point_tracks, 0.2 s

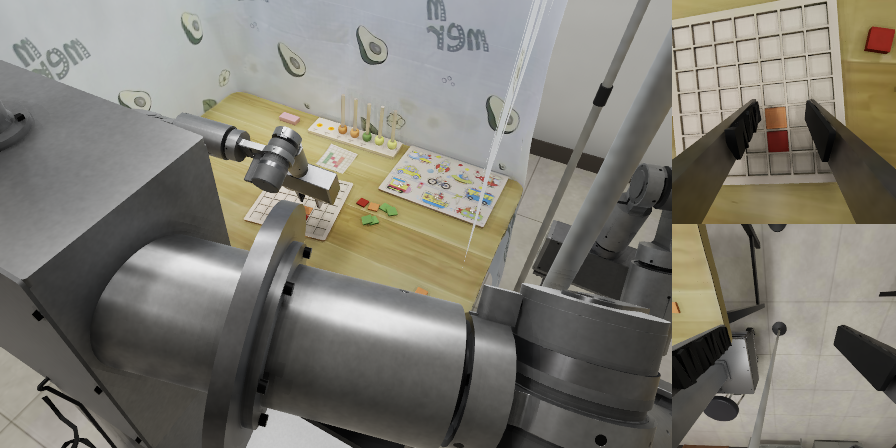R 411 146 865, 1 66 75, 87 37 -34, 96. L -63 -61 1228, 11 36 93, 91 35 -24, 42. Camera 890, -1 -69 -72
0: (593.9, 266.0, 0.775)
1: (535.0, 292.8, 0.885)
2: (602.2, 320.5, 0.846)
10: (302.7, 178.8, 1.117)
11: (322.0, 204.1, 1.221)
12: (300.0, 195.8, 1.236)

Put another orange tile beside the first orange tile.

10: (305.7, 177.1, 1.118)
11: (325.7, 205.2, 1.217)
12: (304.7, 195.8, 1.236)
